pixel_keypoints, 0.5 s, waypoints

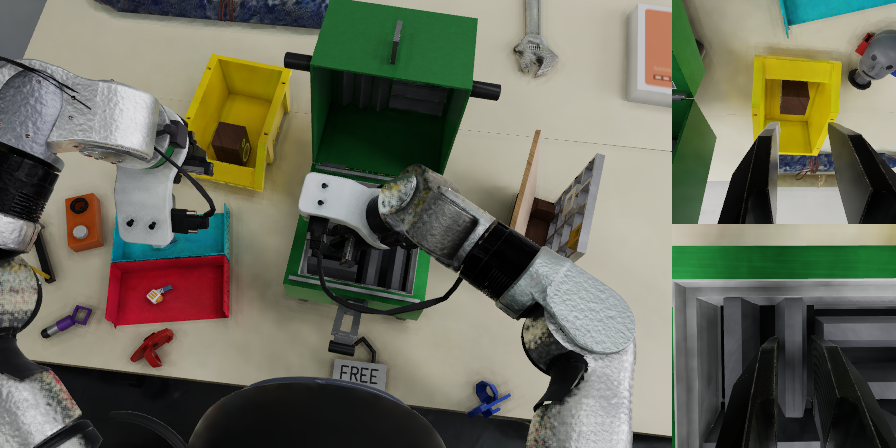R 0 21 656, -50 25 83, 21 -90 39, 14. L -164 -64 565, 3 7 100, -99 -11 4, 24. Camera 683, 0 -40 -92

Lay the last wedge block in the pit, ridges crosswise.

R557489502498538506502516498 L305372500327408500371415500
